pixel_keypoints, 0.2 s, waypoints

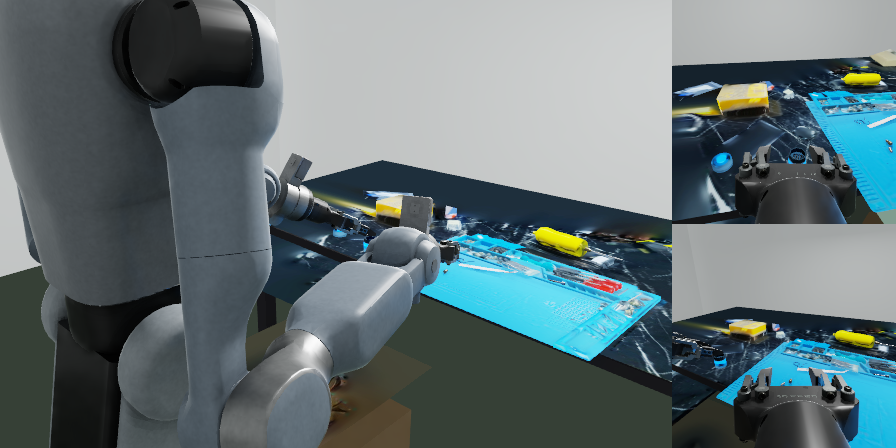R 186 41 1134, 32 -3 95, 94 10 -31, 53. L 63 13 1352, 74 29 61, 55 28 -79, 58. Camera 511, 0 -94 -33

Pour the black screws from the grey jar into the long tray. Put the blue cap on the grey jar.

R575541542561533536595535547 L480457515524498522504487515
